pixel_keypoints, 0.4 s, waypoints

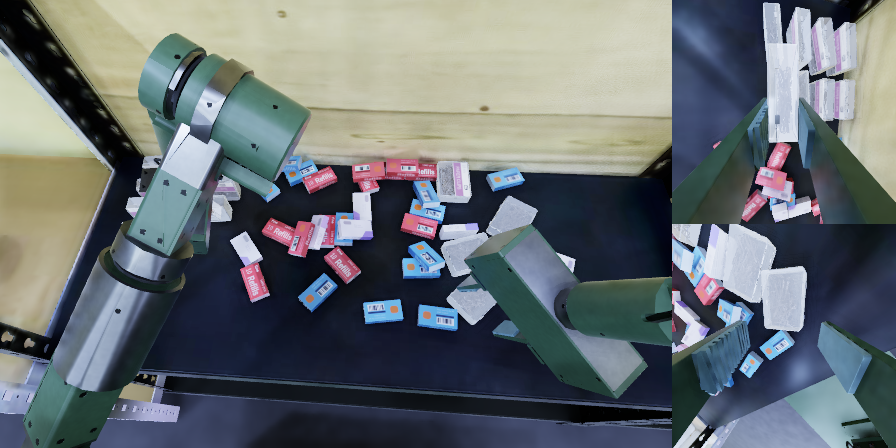R 185 100 484, -12 19 97, 61 79 -8, 62. L -180 -23 515, -27 25 93, 1 -97 26, 20. Camera 547, -3 -47 -88

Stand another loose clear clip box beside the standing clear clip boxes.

R714620499630578500672658500 L360428527363469512360490522
